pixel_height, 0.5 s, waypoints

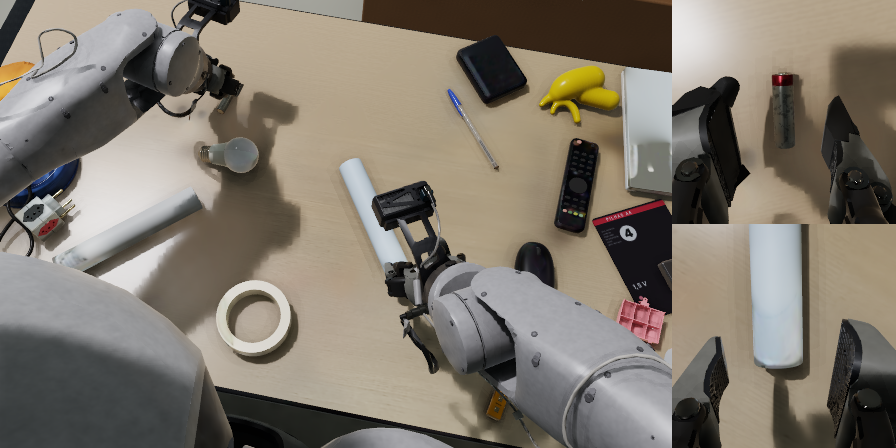R 120 761 273, -20 82 54, 94 -1 35, 55. L -157 796 586, 20 86 47, 92 0 -39, 41. Camera 846, 2 92 40, 100 -3 0

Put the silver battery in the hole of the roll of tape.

R410262085500500500501 L225097017499500500494
